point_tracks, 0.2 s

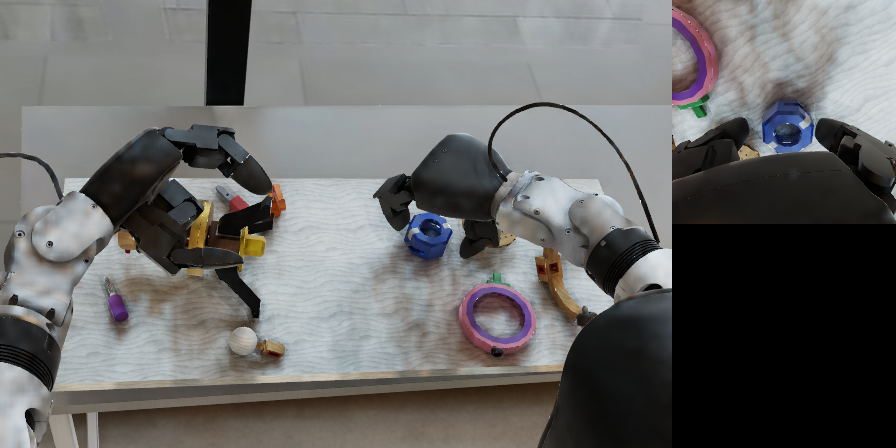R 100 12 910, -11 62 78, -91 -37 16, 59, tips -24 63 126, -23 131 118, -53 60 56. L -72 -3 688, 88 40 26, 29 -88 38, 54, tips 5 50 129, 5 113 133, 42 40 58. Camera 780, 14 -61 -78
0: (457.0, 157.3, 0.816)
1: (467.1, 249.5, 0.903)
2: (396.7, 221.2, 0.916)
3: (-0.024, 0.063, 0.126)
4: (-0.023, 0.131, 0.118)
5: (-0.053, 0.060, 0.056)
10: (100.6, 157.2, 0.658)
11: (260.2, 180.3, 0.702)
12: (229.6, 262.5, 0.674)
13: (0.005, 0.050, 0.129)
14: (0.005, 0.113, 0.133)
15: (0.042, 0.040, 0.058)

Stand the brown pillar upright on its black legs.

0: (459.0, 147.4, 0.807)
1: (469.9, 243.0, 0.893)
2: (393.7, 211.6, 0.906)
3: (-0.024, 0.064, 0.126)
4: (-0.023, 0.130, 0.118)
10: (100.6, 157.2, 0.658)
11: (261.2, 177.5, 0.703)
12: (228.4, 265.7, 0.673)
13: (0.005, 0.051, 0.129)
14: (0.005, 0.112, 0.133)
